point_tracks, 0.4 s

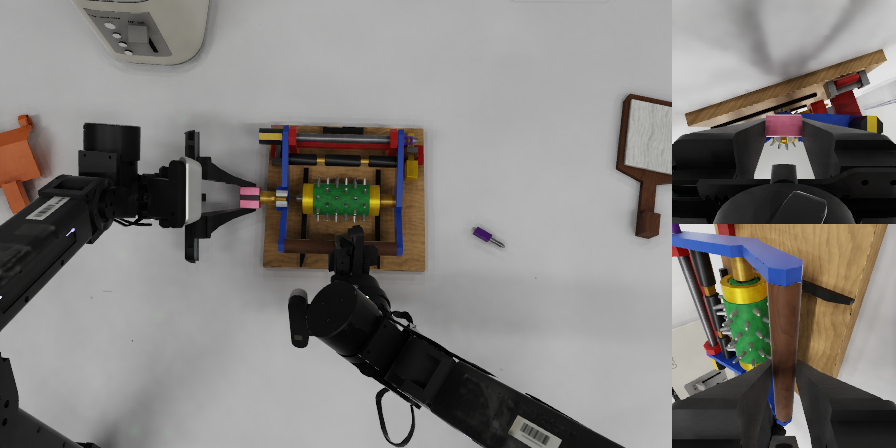R 7 32 713, -23 -57 79, -2 81 58, 19. L -123 -37 744, 87 -2 49, 3 -100 -8, 30. Camera 759, 0 -24 -97
0: (366.5, 310.8, 0.619)
1: (341.7, 236.2, 0.702)
2: (341.0, 259.4, 0.725)
10: (157.3, 196.6, 0.684)
11: (247.1, 179.2, 0.741)
12: (246.6, 215.3, 0.746)

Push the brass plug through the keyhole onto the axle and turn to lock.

0: (366.4, 310.8, 0.618)
1: (341.5, 242.0, 0.707)
2: (341.1, 253.9, 0.719)
10: (167.5, 196.8, 0.684)
11: (256.2, 190.1, 0.743)
12: (256.0, 204.6, 0.744)
